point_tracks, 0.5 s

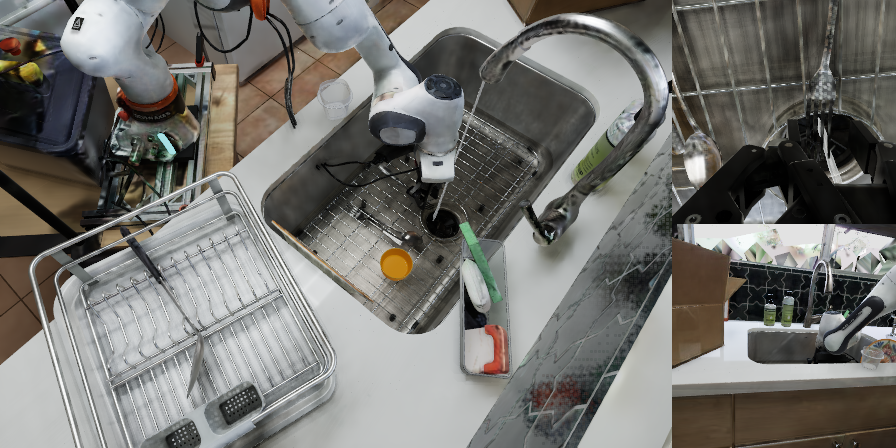R 226 -60 1059, 9 55 83, 74 -59 31, 42. Camera 976, 0 -46 -89
0: (432.1, 167.8, 0.960)
1: (418.9, 207.0, 1.050)
2: (436.1, 192.5, 1.069)

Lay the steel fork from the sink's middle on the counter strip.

0: (431.9, 171.5, 0.968)
1: (418.8, 210.3, 1.058)
2: (436.1, 196.0, 1.077)
